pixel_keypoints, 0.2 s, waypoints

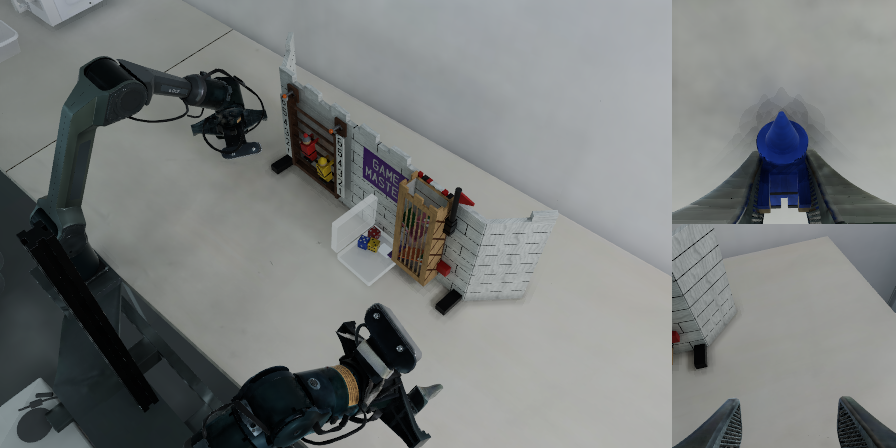R 102 184 761, 72 2 70, 50 69 -53, 53. L -241 -209 1406, -14 16 98, -95 24 -18, 21. Camera 1010, -1 -61 -79

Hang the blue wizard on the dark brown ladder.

R515745500565684501600759498 L384327457391354464398348460
